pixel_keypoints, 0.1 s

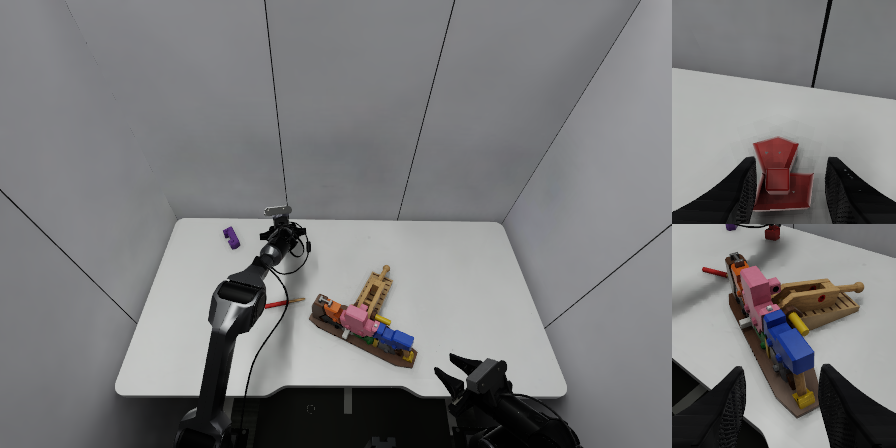R 238 303 737, -56 -27 78, 79 -45 41, 38. L -177 23 1159, -14 -10 98, 98 -12 13, 36. Camera 970, 2 -63 -77

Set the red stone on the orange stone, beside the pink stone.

R662768500600725498620698502 L447517507455509507438513506
